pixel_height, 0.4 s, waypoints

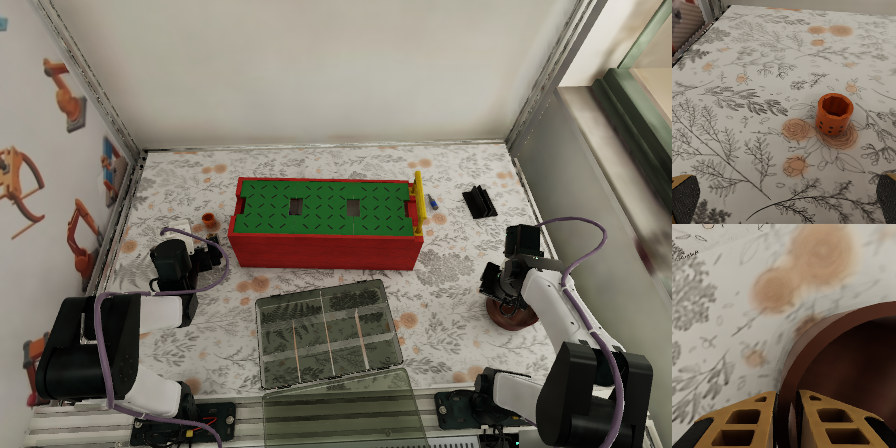R 373 824 355, 13 95 27, 88 1 -47, 9. L -347 814 472, -23 43 87, 97 2 25, 93. Camera 879, 1 84 54, 100 -1 0

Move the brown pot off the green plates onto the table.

R497295048499499496491 L189243065
